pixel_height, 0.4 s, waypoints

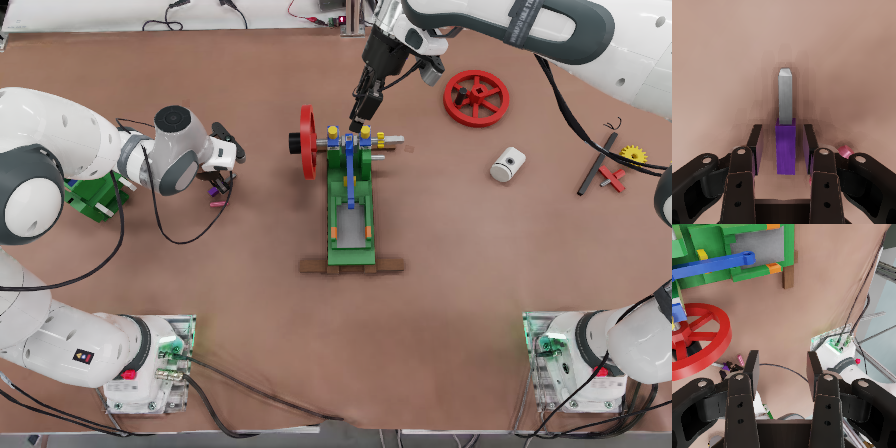R 19 674 446, -38 82 -44, 0 -47 -88, 40. L -356 1023 475, -5 100 4, 66 6 -75, 35. Camera 1042, -3 94 33, 100 3 0

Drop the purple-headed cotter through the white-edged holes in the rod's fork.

R355121368499501501499 L219186018500500499496
